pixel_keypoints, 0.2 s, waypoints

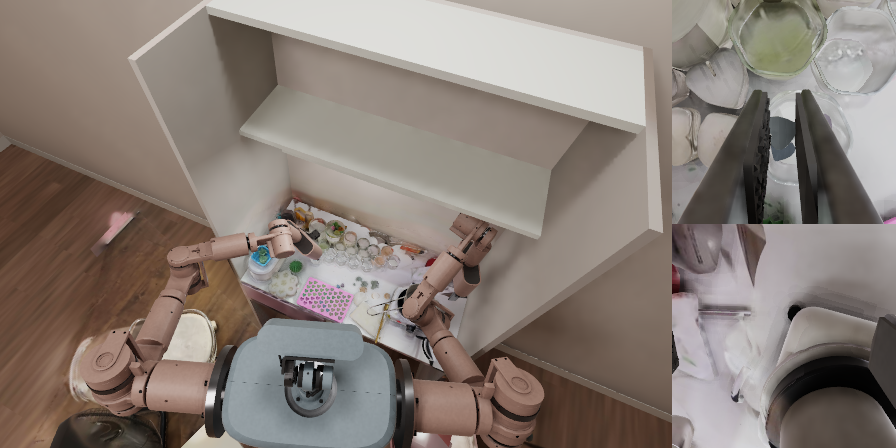R 394 210 1237, -3 54 84, -9 84 -54, 82. L -79 94 1373, 29 27 92, 67 63 -40, 10. Camera 1274, 2 -54 -84

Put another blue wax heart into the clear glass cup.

R626569500 L469526504482540505478535502
